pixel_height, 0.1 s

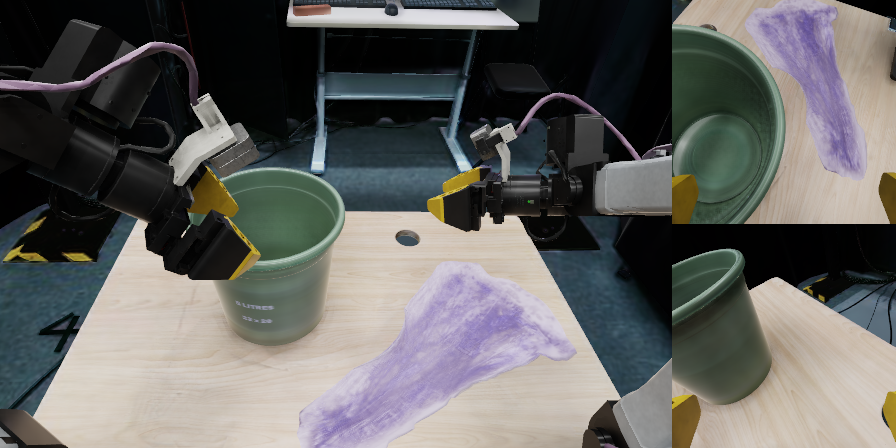R 171 374 531, -89 29 37, 44 27 86, 94. L -99 301 354, 70 68 24, 40 -9 -91, 93. Camera 563, 2 63 77, 100 -2 0

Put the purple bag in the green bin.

R465182212498516493501 L276218272503492506501
